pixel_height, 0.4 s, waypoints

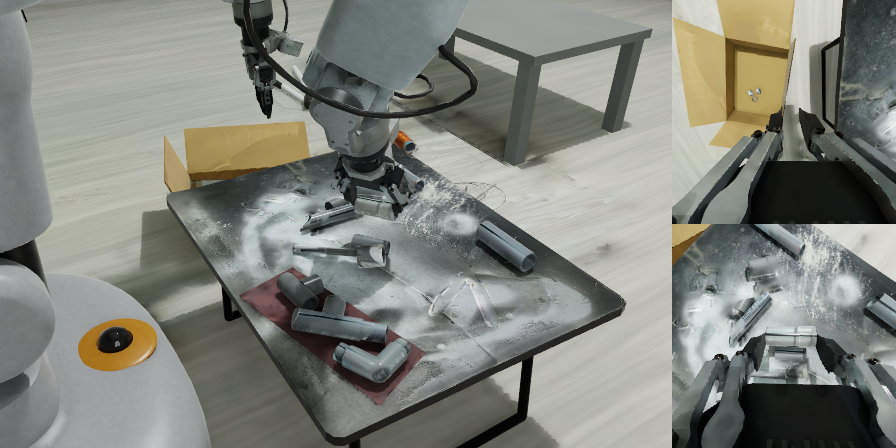R 59 501 820, 15 87 48, 93 4 -37, 61. L -134 496 1169, 5 100 5, 37 3 -93, 21. Camera 823, 0 54 84, 100 0 0

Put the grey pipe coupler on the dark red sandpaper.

R297251321485541509481 L289144328503493489520
